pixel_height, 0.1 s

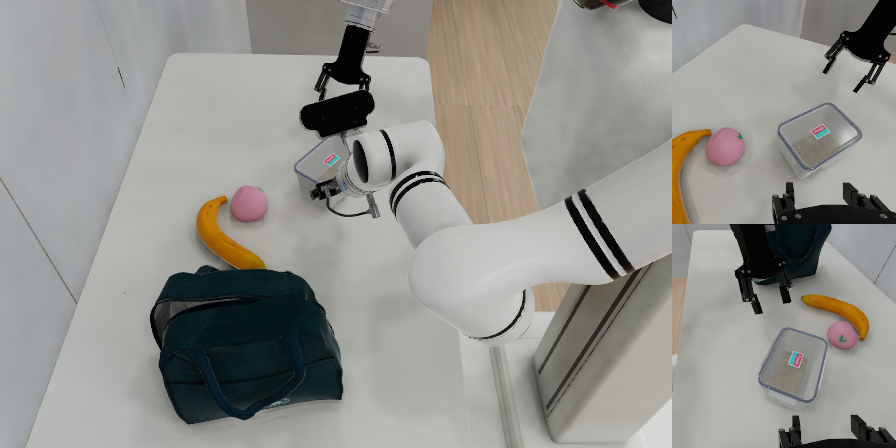R 4 697 878, -27 79 -55, -95 -11 31, 59. L 3 697 664, -17 79 60, 94 -5 34, 58. Camera 803, 0 76 65, 100 0 0

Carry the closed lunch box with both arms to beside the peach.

done
